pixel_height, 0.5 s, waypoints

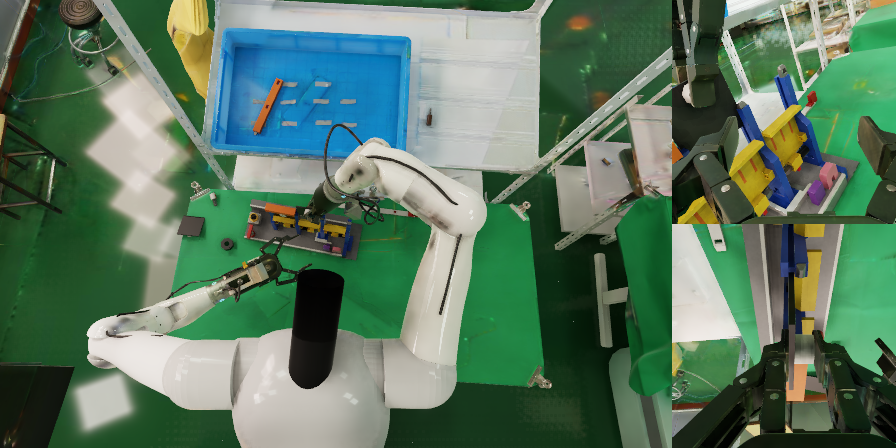R -72 1118 389, -34 94 7, -19 0 -98, 18. L -83 1149 283, 89 5 46, 43 27 -86, 88. Camera 1347, 1 95 30, 100 -1 0

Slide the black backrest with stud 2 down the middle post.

R309214216500500500482 L305250198500500500501
